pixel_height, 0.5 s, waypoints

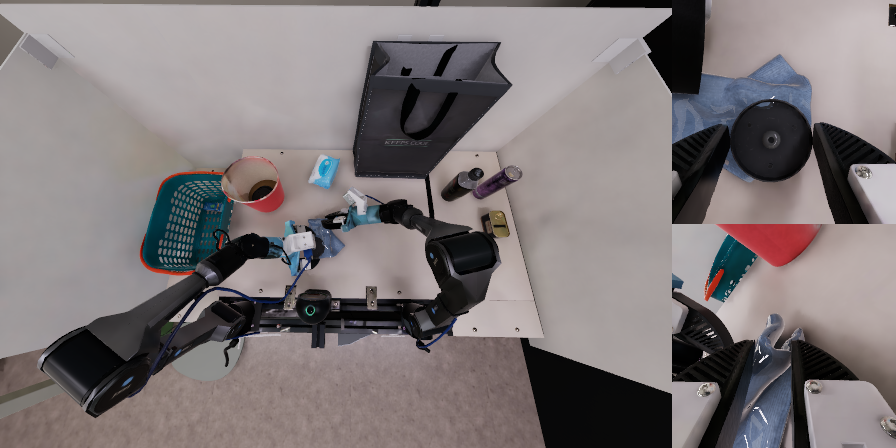R -32 639 200, -91 42 1, 31 68 67, 30. L -77 634 104, 56 82 13, 16 4 -99, 71. Camera 690, 0 96 28, 100 0 0

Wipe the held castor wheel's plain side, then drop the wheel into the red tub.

R328221043499501497498 L313251051500500501485
